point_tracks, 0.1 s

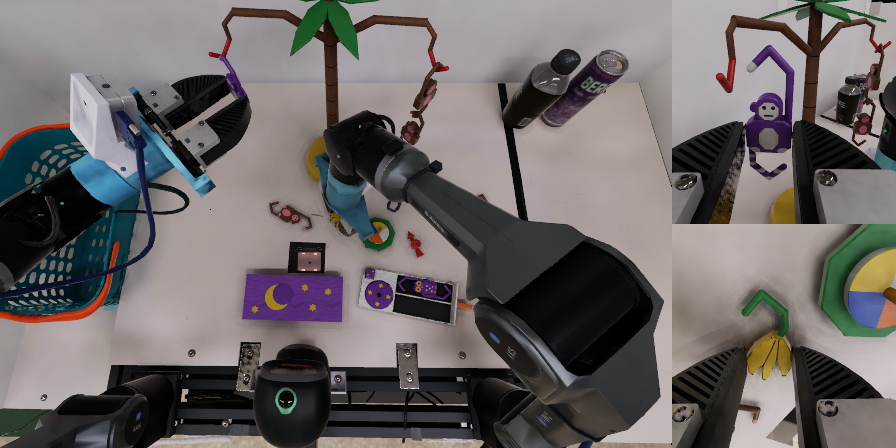R 5 -14 592, -8 34 94, 50 83 -25, 30. L -131 -157 379, 75 -62 22, 66 73 -21, 30. Camera 583, -1 -28 -96
0: (345.4, 189.6, 0.480)
1: (332.2, 206.4, 0.599)
2: (345.3, 227.7, 0.586)
10: (144.5, 153.1, 0.353)
11: (242.3, 111.1, 0.374)
12: (218.7, 85.3, 0.384)

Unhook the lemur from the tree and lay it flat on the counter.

0: (345.4, 189.6, 0.480)
1: (332.8, 207.4, 0.598)
2: (344.6, 226.6, 0.586)
10: (137.6, 159.4, 0.351)
11: (235.2, 115.3, 0.371)
12: (213.7, 91.5, 0.381)
